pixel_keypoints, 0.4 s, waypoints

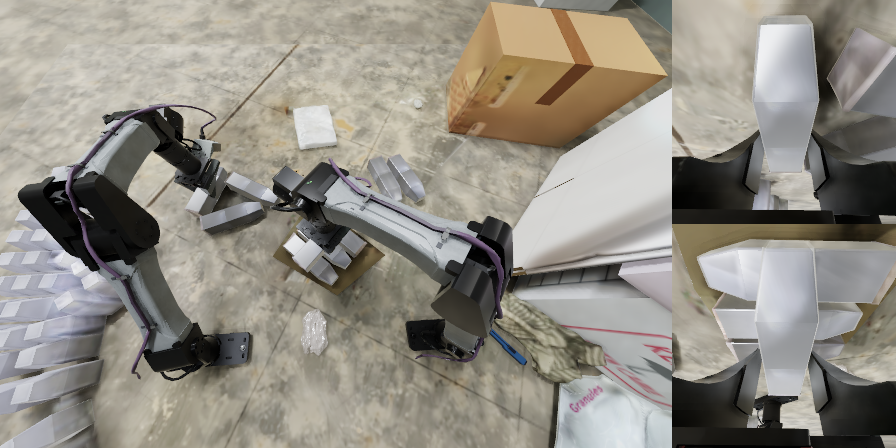R -45 47 540, 4 28 96, 77 60 -21, 56. L -424 -106 643, 0 29 96, 97 24 -7, 49. Camera 613, 3 -37 -93

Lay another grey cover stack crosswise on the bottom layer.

R487484398481497419502519423 L325400373367441396351435396
